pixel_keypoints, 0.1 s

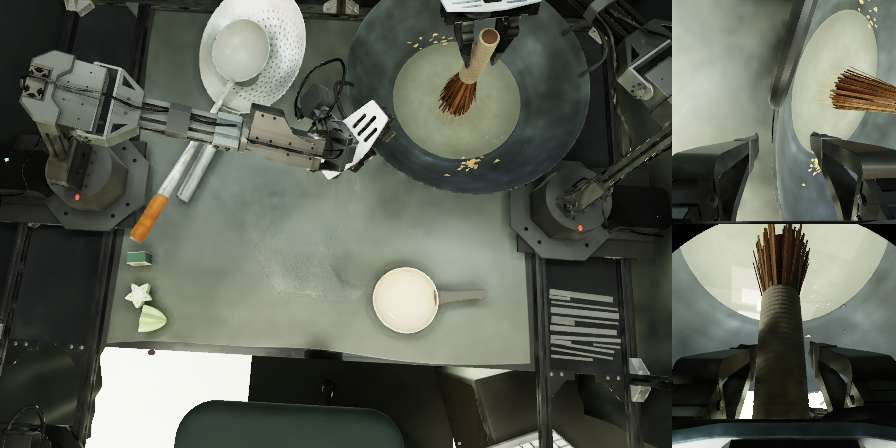R 247 -281 873, 5 62 78, 99 -14 5, 38. L 81 -147 922, 50 -21 84, 61 -60 -52, 42. Camera 1012, 1 -22 -98

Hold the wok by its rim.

R659164485626259500656252499 L512387501556359499532397502
